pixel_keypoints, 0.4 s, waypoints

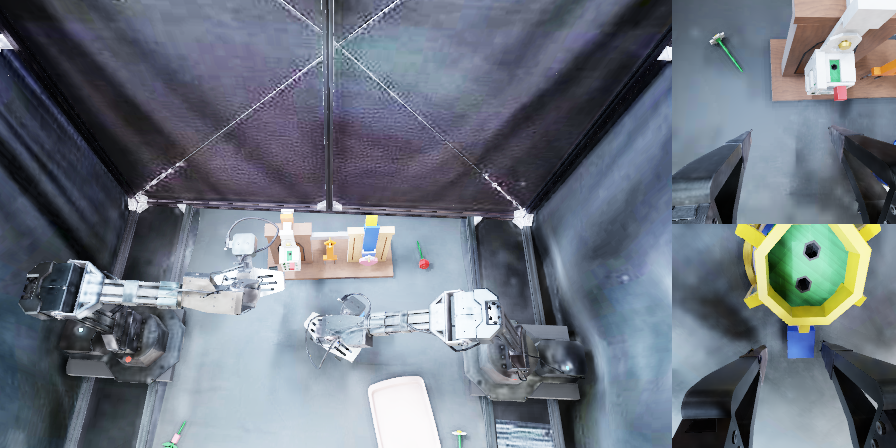R -12 321 1230, 1 40 92, 79 55 -25, 41. L -185 121 1109, 2 -14 99, 100 -7 -4, 61. Camera 1267, 1 -44 -90

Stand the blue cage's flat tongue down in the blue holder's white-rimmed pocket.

R496668505490670503506689504 L413596500441573499405577500
